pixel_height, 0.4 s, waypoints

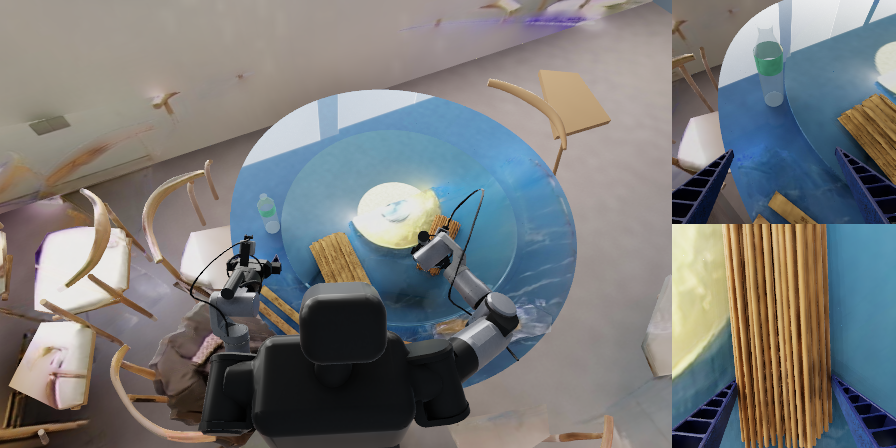R 341 1332 614, 21 90 38, 88 0 -47, 89. L -265 1157 556, 7 56 83, 100 0 -8, 103. Camera 1348, -1 86 50, 100 1 0

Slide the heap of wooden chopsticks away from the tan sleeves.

R434255015507496497495
